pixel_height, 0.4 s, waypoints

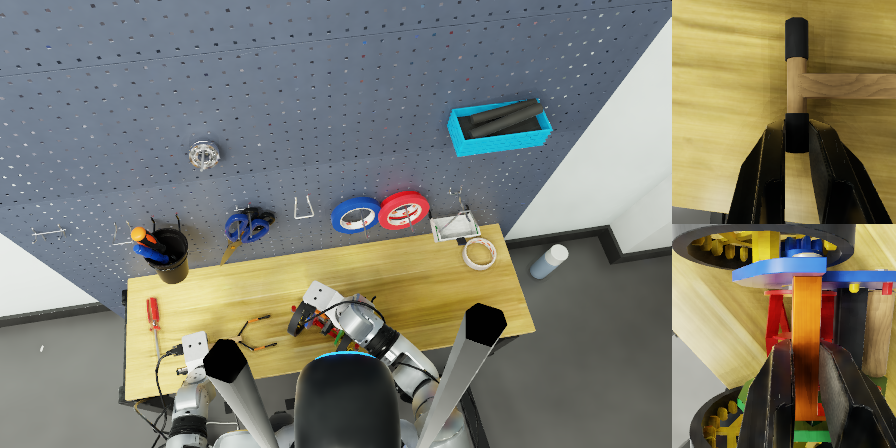R -4 1049 272, -32 93 17, 51 2 86, 13. L -281 1108 193, -17 86 49, 96 3 28, 11. Camera 1128, 1 90 43, 100 -1 0

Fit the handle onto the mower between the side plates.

R330318079500500500515 L208359019500500500515
